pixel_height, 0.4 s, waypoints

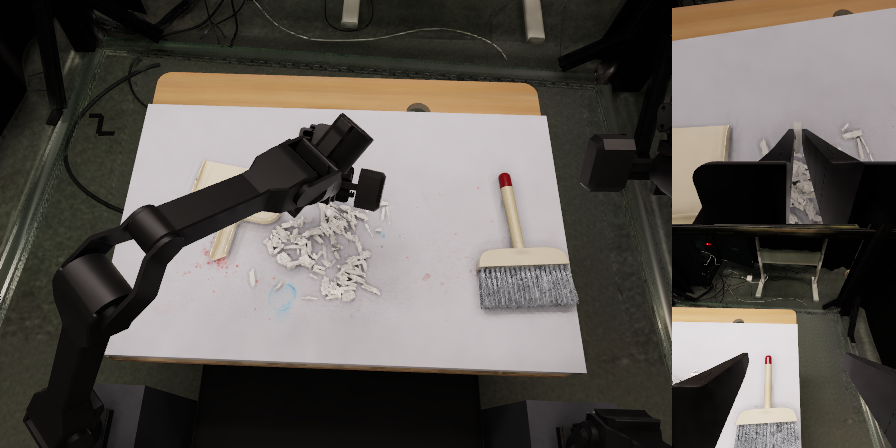R 378 521 338, 1 63 78, 100 -1 -1, 86. L -2 745 414, 18 84 51, 96 -5 -26, 6. Camera 814, 0 91 40, 100 0 0

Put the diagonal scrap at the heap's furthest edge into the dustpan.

R637145294 L249178063500538499494
